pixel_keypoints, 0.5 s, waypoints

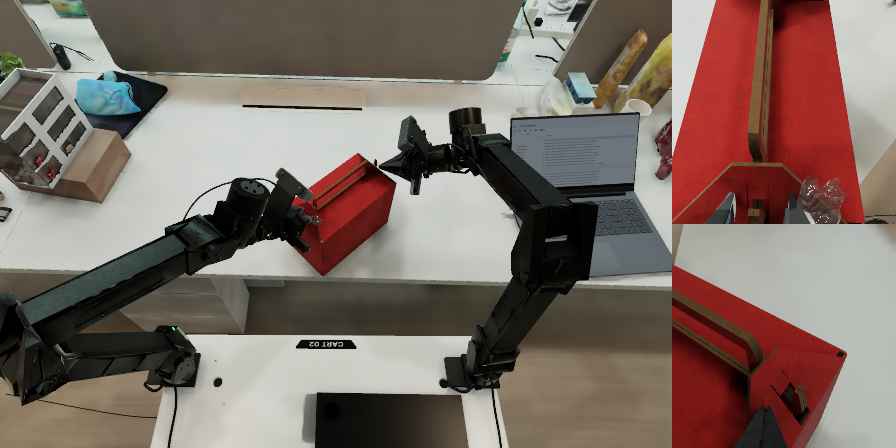R 106 -125 870, -89 6 45, 21 -83 52, 0. L -65 -17 801, 58 -18 79, 69 62 -37, 26. Camera 869, 2 -53 -85

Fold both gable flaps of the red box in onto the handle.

R621374503565392501566382501 L396522444453515450439492451
